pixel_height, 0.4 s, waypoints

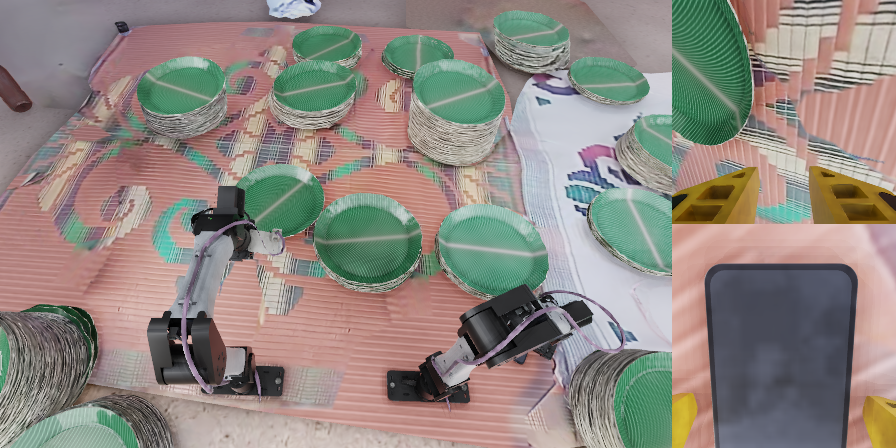R 497 969 308, 16 96 24, 83 1 -56, 91. L -228 810 492, 0 92 40, -6 40 -92, 27. Camera 982, 0 82 57, 100 0 0

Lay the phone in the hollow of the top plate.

R520334014500500500498 L248245172500500500501
